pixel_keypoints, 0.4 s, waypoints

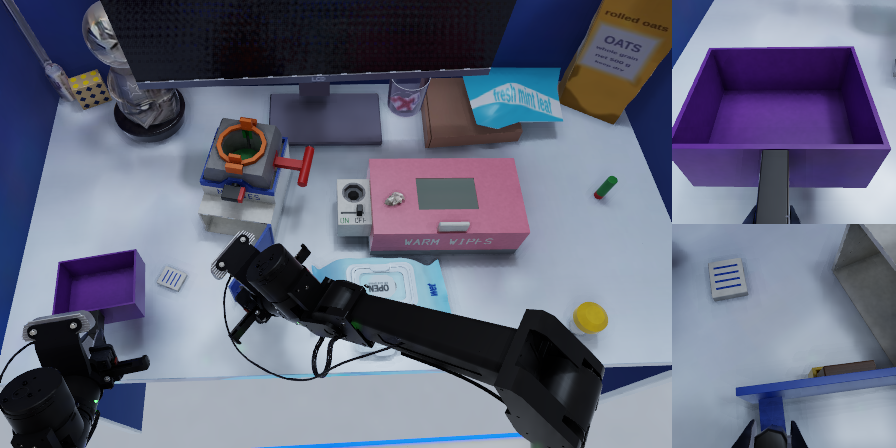R -139 96 816, -59 -5 81, 59 -71 39, 17. L -343 161 733, -18 -50 85, 98 -16 12, 14. Camera 851, 2 -46 -89

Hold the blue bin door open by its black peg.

R496603509447597508454581502 L240768500268667499253671501
